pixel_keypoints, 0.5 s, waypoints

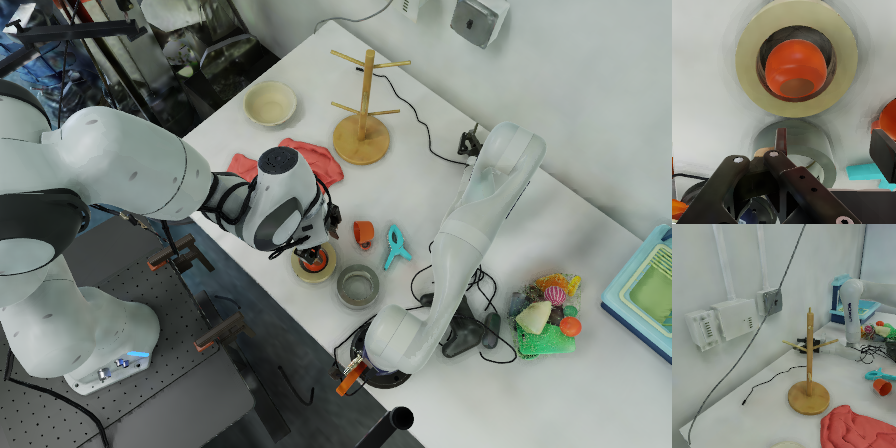R -23 55 1041, 22 47 85, 53 -79 30, 64. Camera 1093, 0 -37 -93

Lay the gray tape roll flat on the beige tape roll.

R532534499525580508533538508
